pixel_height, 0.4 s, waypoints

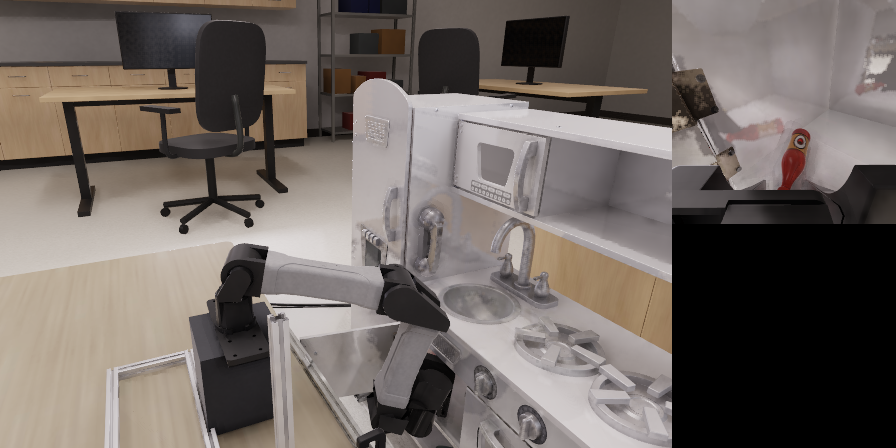R 213 723 856, 34 13 93, 93 8 -36, 47. Camera 734, 0 35 94, 100 0 0

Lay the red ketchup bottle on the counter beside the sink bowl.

R429390010499500499455
